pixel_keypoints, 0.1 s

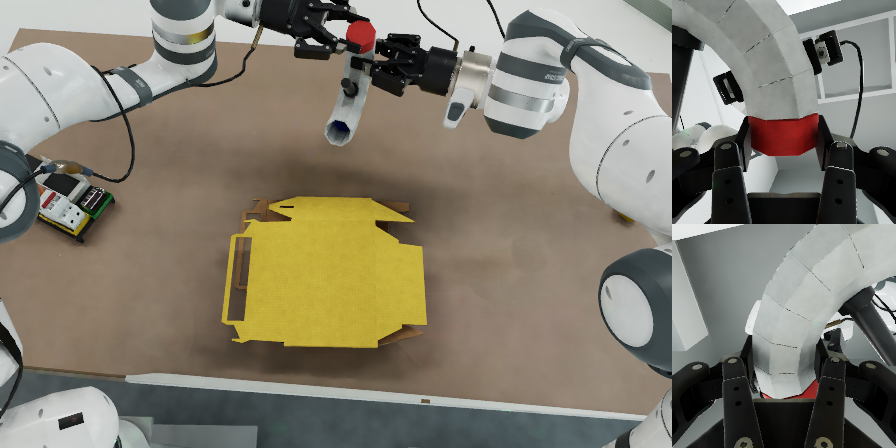R 43 -296 898, -96 -27 13, -29 78 -55, 49. L 38 -314 858, 95 31 3, 30 -93 22, 48. Camera 965, 2 -43 -90

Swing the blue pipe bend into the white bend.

R589269496524237482520252506 L455186502530189506516253502
